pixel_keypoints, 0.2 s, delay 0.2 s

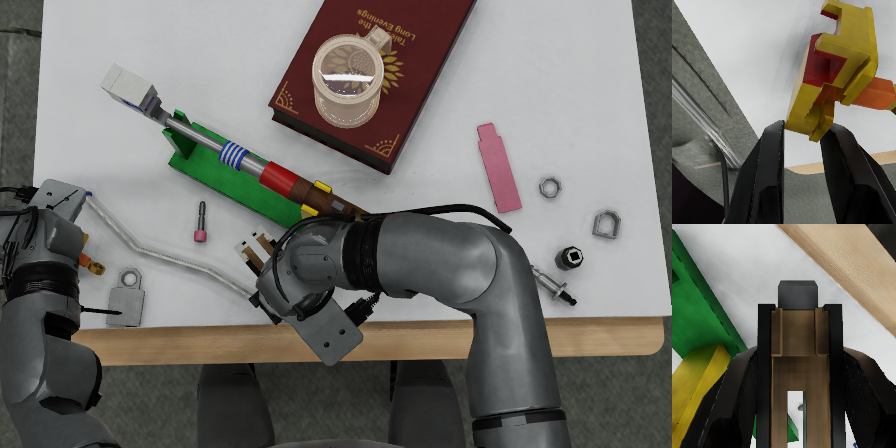R -48 75 863, -2 13 99, -75 66 -10, 40. L -344 59 925, -12 27 95, 95 32 2, 19. Camera 952, 0 -18 -98

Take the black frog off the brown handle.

R454588500465587498452603503 L196535506227576505212568505
